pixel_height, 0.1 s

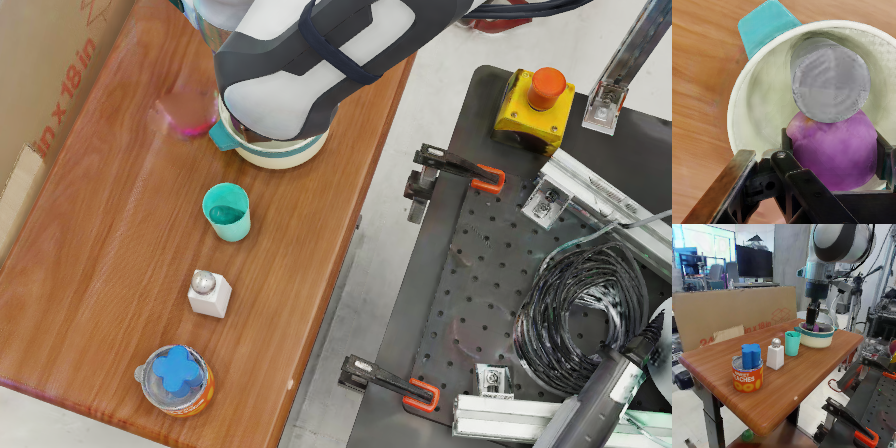R -84 825 437, -2 100 -1, 8 -1 -100, 54. Camera 870, 0 94 34, 100 0 0

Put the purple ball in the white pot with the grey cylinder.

R257110038501502498460
